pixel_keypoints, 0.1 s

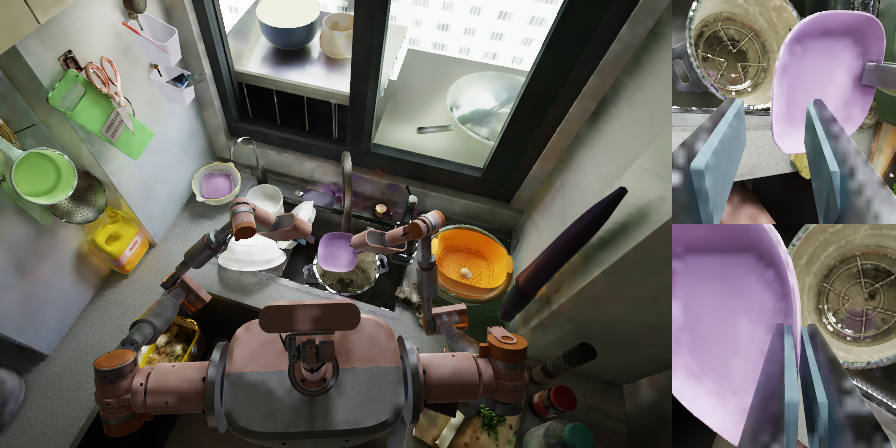R 70 84 1266, -50 24 83, 87 17 47, 3. L -91 51 1214, 52 33 78, 85 -13 -51, 26. Camera 1507, 2 -56 -83

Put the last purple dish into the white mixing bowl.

R543526499519537500523537497 L452518523481534521471536518
